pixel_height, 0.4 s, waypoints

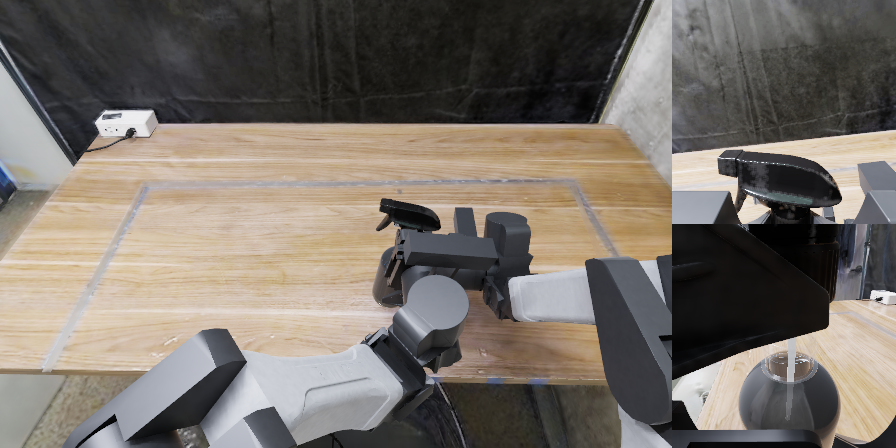R 84 564 385, -99 9 12, 12 3 99, 56. L 102 441 386, 2 -10 99, 99 12 -1, 28. Camera 635, -1 73 69, 100 1 0

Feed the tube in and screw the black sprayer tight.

R390284073501500500459 L408238189500500499472
